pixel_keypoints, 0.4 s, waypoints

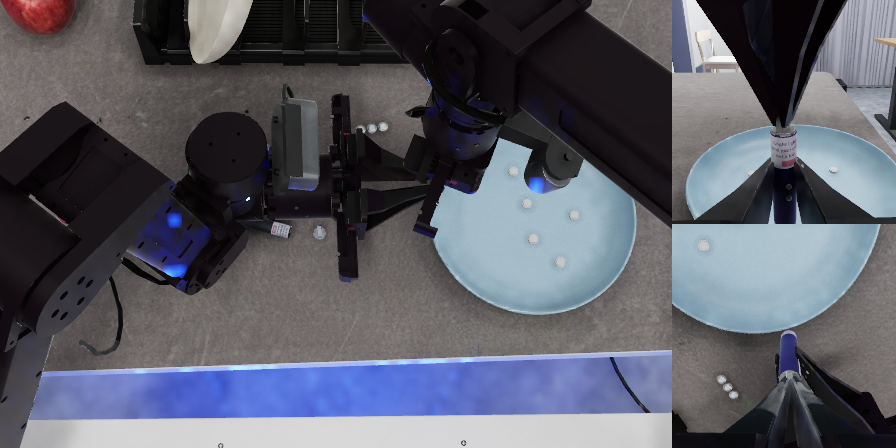R 88 -49 766, -4 30 95, -37 88 -29, 3. L 83 -36 805, 100 -3 4, 4 95 -31, 12. Camera 845, 2 -30 -95

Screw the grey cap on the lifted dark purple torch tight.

R630324503612399502603427504 L458446500593455503592424499
